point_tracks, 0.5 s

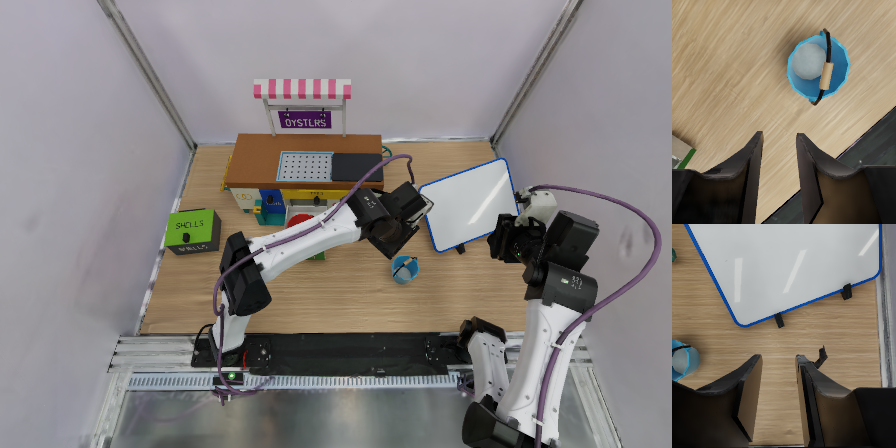R 375 33 701, 2 -42 91, 100 -2 -3, 31. L 133 60 770, 39 21 89, 66 61 -44, 26. Camera 863, -2 -51 -86
0: (528.1, 266.8, 0.592)
1: (487.9, 238.6, 0.701)
2: (510.2, 238.2, 0.700)
10: (375.6, 240.0, 0.663)
11: (395.6, 253.9, 0.760)
12: (382.2, 242.1, 0.780)

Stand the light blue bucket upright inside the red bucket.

0: (528.1, 266.8, 0.592)
1: (487.8, 238.6, 0.701)
2: (510.3, 238.2, 0.700)
10: (385.2, 239.4, 0.676)
11: (410.6, 258.6, 0.757)
12: (398.0, 246.8, 0.785)
